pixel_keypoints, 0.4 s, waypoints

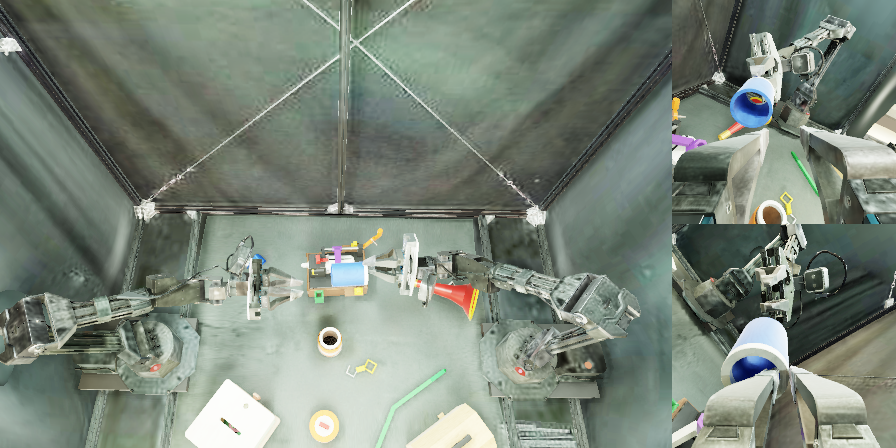R 71 95 1045, -100 2 -7, 2 -86 -52, 8. L -83 140 1007, 100 -1 8, 7 62 -78, 24. Camera 1245, 1 -45 -89

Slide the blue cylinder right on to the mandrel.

R607542605561550607561540611 L391639473445654521442623515
